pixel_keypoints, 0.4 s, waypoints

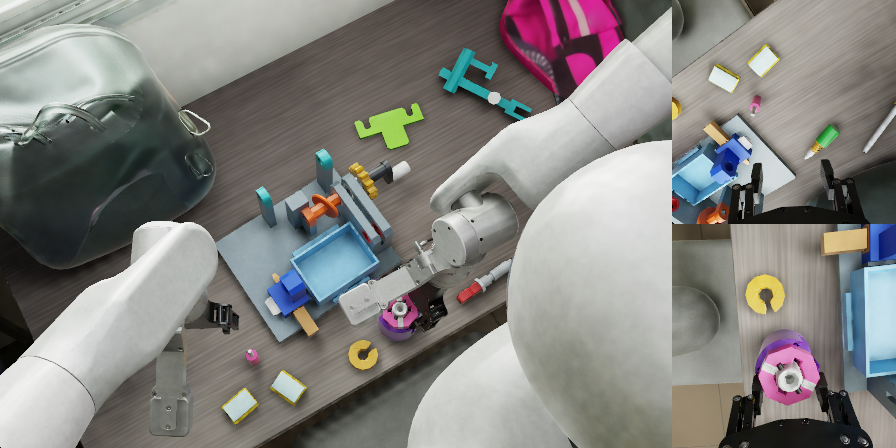R 103 113 1172, -22 42 88, -51 -82 27, 49. L -170 127 1048, 0 32 95, -100 0 0, 56. Camera 1220, 0 -32 -95

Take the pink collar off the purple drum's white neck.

R595562502579628505563608494 L349618500
